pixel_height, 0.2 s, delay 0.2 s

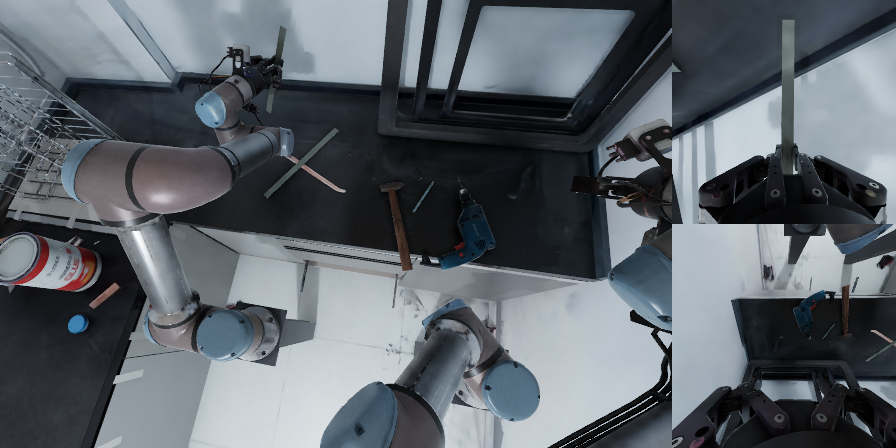R 426 539 234, 10 87 48, -98 1 18, 87. L -251 732 778, 43 33 84, -81 -28 52, 20. Camera 967, -9 95 31, 100 9 0

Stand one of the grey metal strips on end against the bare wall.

R603187429500500500501 L280047242504460466480
